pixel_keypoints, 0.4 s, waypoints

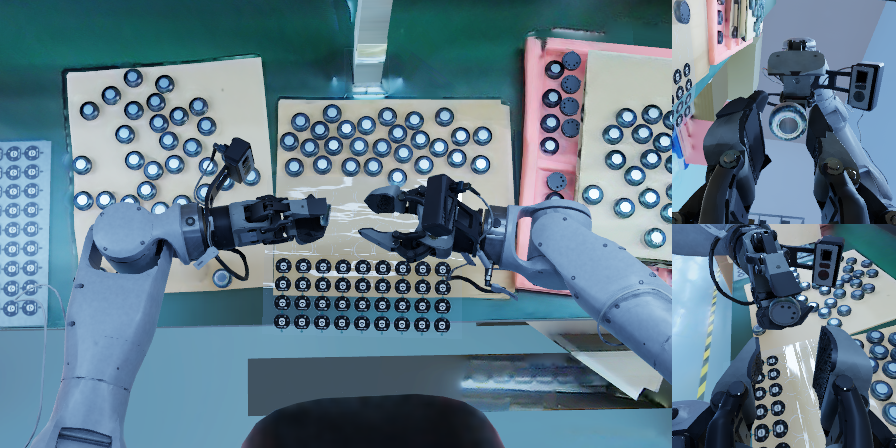R 42 -9 1138, -98 -14 12, 18 -92 36, 40. L -23 -16 1150, 98 -16 7, 1 -37 -93, 26. Camera 1292, 0 -20 -98

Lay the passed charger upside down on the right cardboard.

R622509500526524499534456501 L396505505485473504487488494
